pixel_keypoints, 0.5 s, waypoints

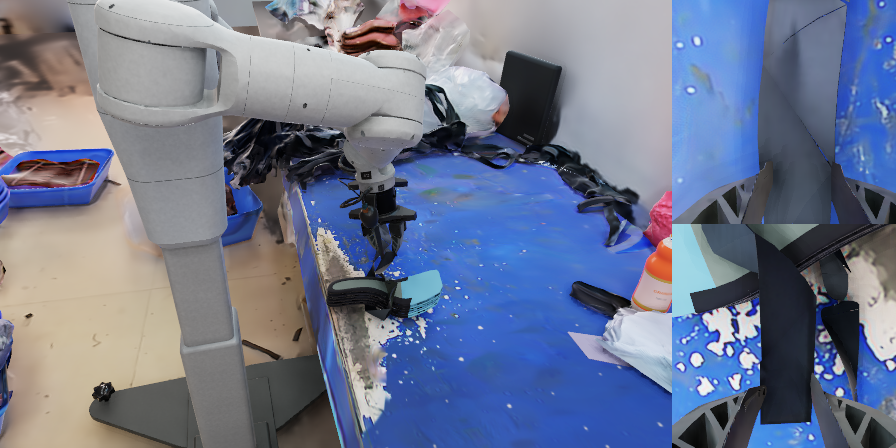R 115 66 1049, 19 88 42, -88 -3 47, 31. L 109 -11 1224, 2 91 41, -99 9 -14, 33. Camera 683, 0 -84 -54

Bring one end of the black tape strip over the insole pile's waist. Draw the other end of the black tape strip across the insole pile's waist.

R543471506566546495536542509 L542428500538494502546493498
